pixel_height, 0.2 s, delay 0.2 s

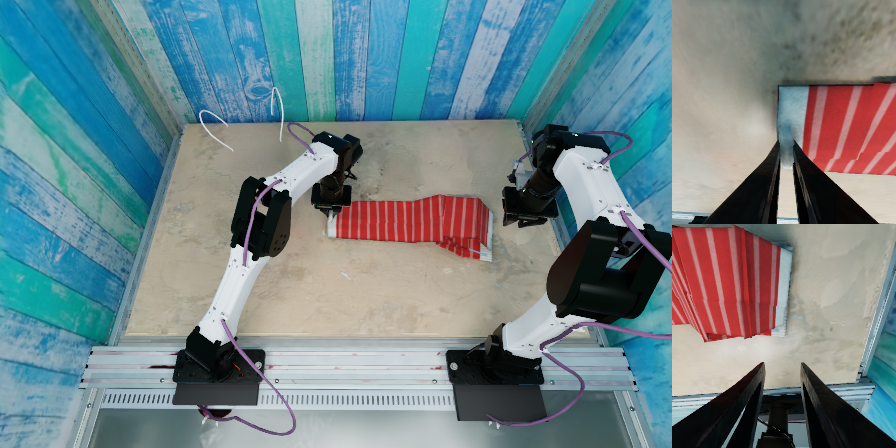R 391 703 399, 0 100 -1, 99 0 -14, 31. L -34 828 505, -6 99 -8, 100 5 -6, 11. Camera 852, -2 87 49, 100 2 0

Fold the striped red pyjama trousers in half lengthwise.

R513222149500500500499 L321219043509498494489
